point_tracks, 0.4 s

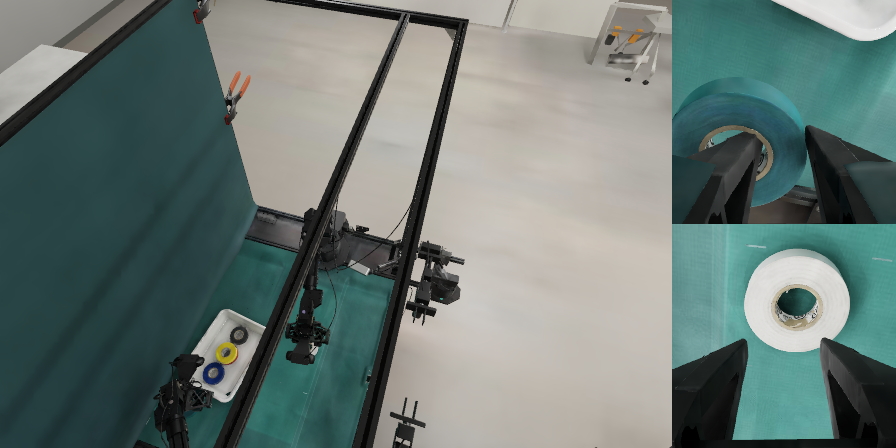R -97 421 1377, 1 57 82, -99 -12 10, 39. L -452 578 1220, 1 58 81, 100 0 -1, 22. Camera 1459, 0 -58 -82
0: (306.7, 329.1, 1.279)
1: (317.1, 341.9, 1.374)
2: (301.2, 339.5, 1.380)
10: (182.1, 396.9, 1.122)
11: (201.3, 404.8, 1.220)
12: (188.2, 404.8, 1.220)

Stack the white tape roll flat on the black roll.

0: (311.7, 330.3, 1.291)
1: (321.7, 342.8, 1.387)
2: (305.7, 340.8, 1.392)
10: (182.1, 396.9, 1.122)
11: (197.9, 404.8, 1.220)
12: (191.6, 404.7, 1.220)
